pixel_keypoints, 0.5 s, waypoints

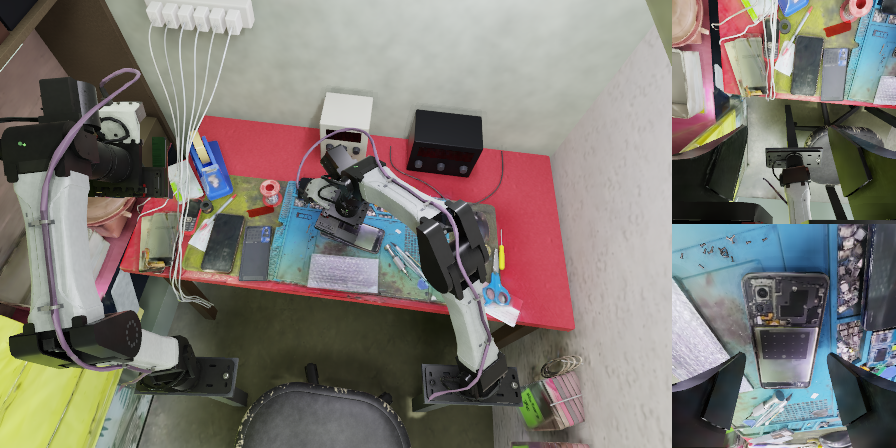R 38 8 1004, -22 38 90, 35 -83 44, 87. L -351 -60 719, 2 -2 100, 100 2 -2, 87. Camera 919, 1 -48 -88

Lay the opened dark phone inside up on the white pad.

R527480521509536517522486518
